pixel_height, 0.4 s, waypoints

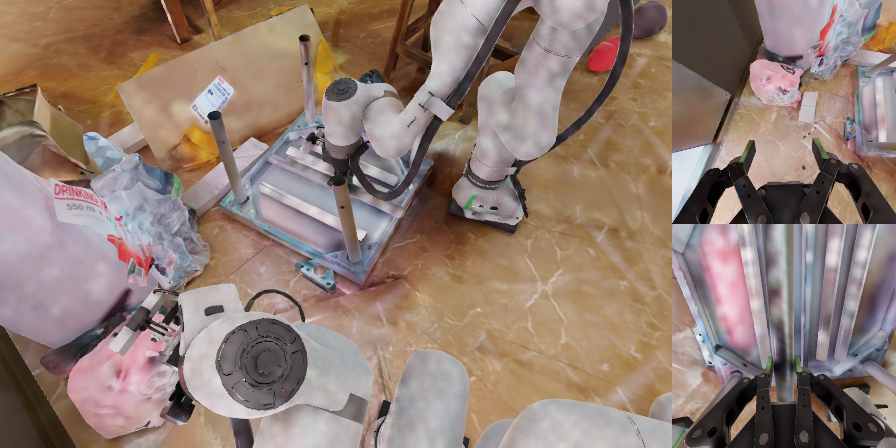R 26 878 696, 4 100 4, 52 -6 85, 32. L -210 612 146, -46 87 20, 40 0 92, 85. Camera 1024, 0 84 54, 100 0 0

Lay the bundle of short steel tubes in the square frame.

R323186092496498504468 L196364412500500500501
